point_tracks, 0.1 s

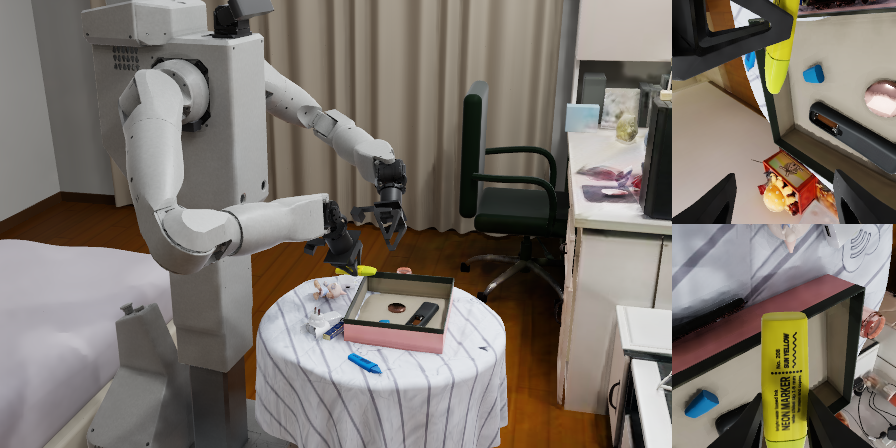R 48 113 1901, 37 66 65, 35 -75 56, 26. L 137 44 1922, -6 88 -48, 29 48 83, 59. Camera 888, 0 -94 -34
0: (337.5, 237.9, 1.823)
1: (351.8, 275.9, 1.889)
2: (358.0, 261.6, 1.914)
10: (391.1, 200.7, 1.980)
11: (393.2, 248.1, 1.955)
12: (386.2, 234.0, 1.889)

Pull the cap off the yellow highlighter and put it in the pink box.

0: (344.6, 244.0, 1.805)
1: (362.9, 274.0, 1.885)
2: (364.3, 267.2, 1.896)
10: (392.4, 212.5, 1.972)
11: (391.8, 257.5, 1.928)
12: (383.9, 244.3, 1.882)
